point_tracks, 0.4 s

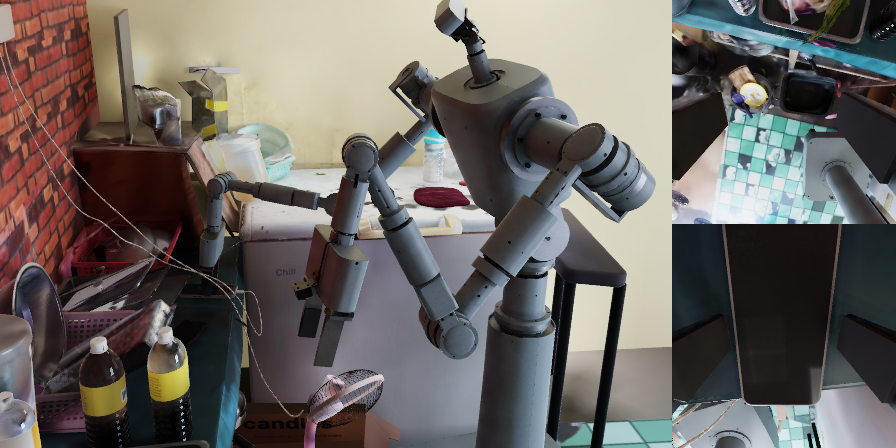R -374 178 2149, -12 93 35, 4 -35 94, 88. L -32 189 1151, -22 94 26, -29 -32 90, 88. Base. Head -29 49. Camera 930, 0 -94 -34
0: (212.1, 247.1, 2.107)
1: (205.8, 292.2, 2.099)
2: (213.2, 276.7, 2.200)
10: (332.9, 273.8, 1.119)
11: (307.2, 328.3, 1.199)
12: (325.5, 360.3, 1.102)
base: (0.000, 0.000, 0.000)
head: (-0.506, 0.854)

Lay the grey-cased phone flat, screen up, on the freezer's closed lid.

0: (212.4, 249.9, 2.110)
1: (206.2, 294.9, 2.102)
2: (213.5, 279.3, 2.202)
10: (332.8, 273.8, 1.119)
11: (307.2, 328.3, 1.199)
12: (325.4, 360.2, 1.102)
base: (0.000, 0.000, -0.001)
head: (-0.505, 0.855)
